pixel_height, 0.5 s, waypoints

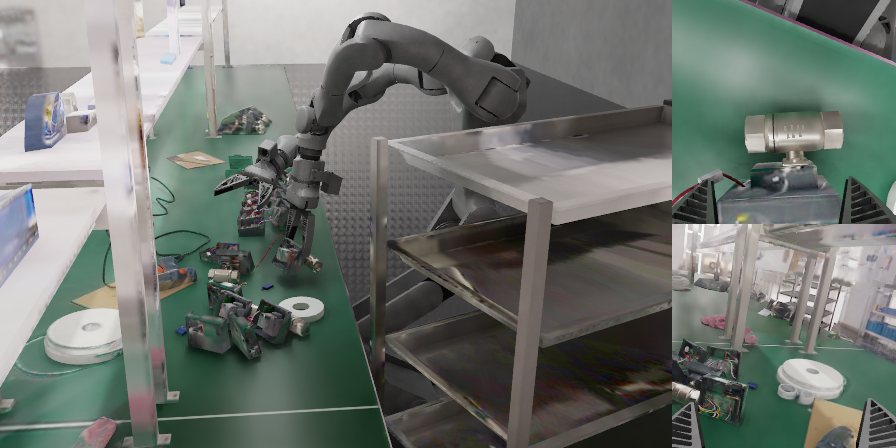R -266 619 1891, -35 17 -92, -93 -21 32, 119. L -102 720 1800, -15 98 -9, 46 -1 -89, 94. Camera 815, 0 34 94, 100 0 0

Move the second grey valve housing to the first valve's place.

R238199196500500500501 L300253072500500500460
